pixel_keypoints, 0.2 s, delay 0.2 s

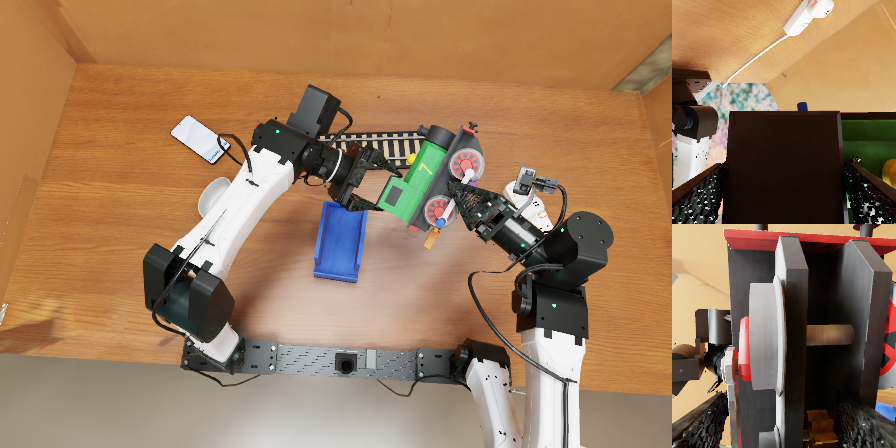R 201 -55 614, -67 -66 34, 46 -1 89, 57. L 89 -61 676, 88 35 34, 43 -87 -23, 62. Camera 901, 1 -31 -95

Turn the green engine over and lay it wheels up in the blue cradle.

R684525501617448498626453505 L491408496559426493542473488
